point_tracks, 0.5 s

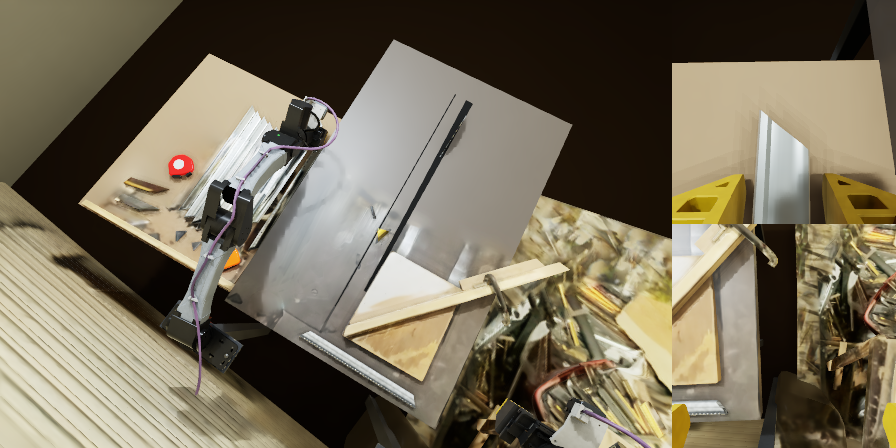R 352 348 650, 24 -13 96, 85 51 -14, 93. L -63 -288 1145, 33 -38 87, 87 47 -12, 34. Camera 1017, 0 -25 -97
0: (563.0, 479.2, 0.534)
1: (509.3, 406.0, 0.658)
2: (569.8, 443.9, 0.642)
10: (299.3, 136.4, 1.041)
11: (323.2, 133.5, 1.142)
12: (307.9, 125.7, 1.149)

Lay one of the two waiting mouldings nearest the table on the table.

0: (562.9, 479.3, 0.534)
1: (509.3, 406.0, 0.658)
2: (569.8, 444.0, 0.642)
10: (300.2, 135.9, 1.047)
11: (323.9, 133.1, 1.148)
12: (308.7, 125.3, 1.154)
